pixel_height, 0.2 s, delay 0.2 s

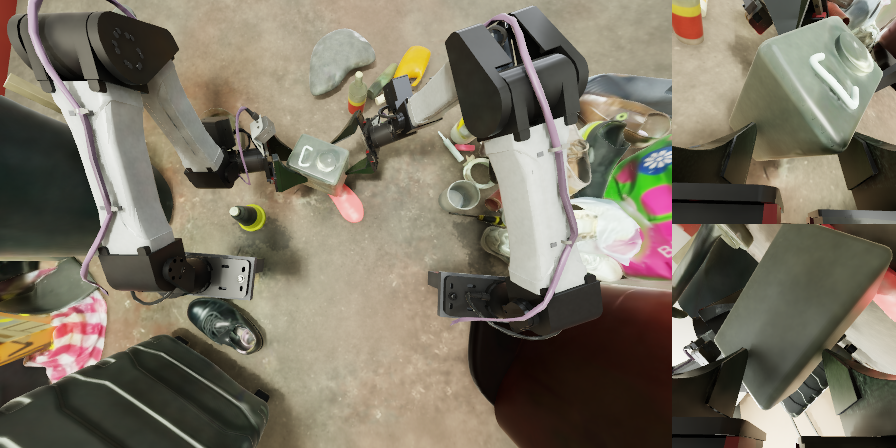R -6 598 252, -86 49 -14, 46 63 -63, 87. L -121 592 224, 94 25 21, 30 -42 -86, 87. Camera 741, -4 99 11, 100 4 0

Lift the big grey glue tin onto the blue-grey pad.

R336165148498487514499 L299159158504499501499
